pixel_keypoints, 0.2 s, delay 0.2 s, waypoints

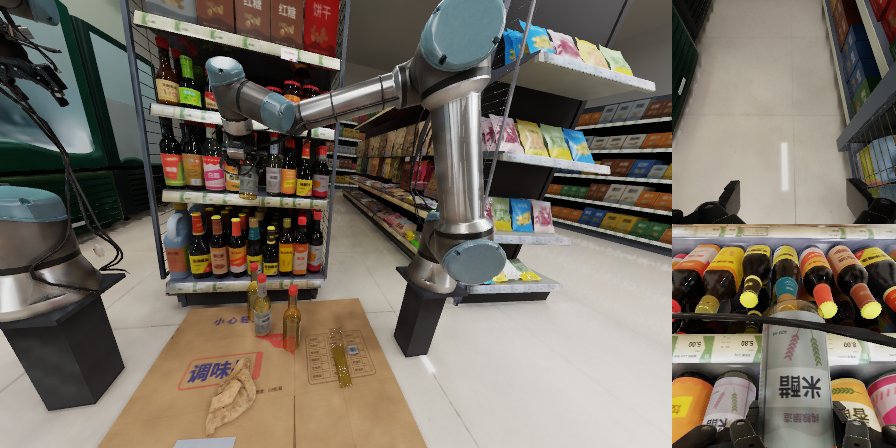R -308 -183 673, -21 50 84, -97 -4 -22, 57. L -883 -365 571, -19 67 72, 97 3 23, 88. Camera 641, 10 -95 -31

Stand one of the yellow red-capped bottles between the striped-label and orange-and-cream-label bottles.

R410373547422416533411414546
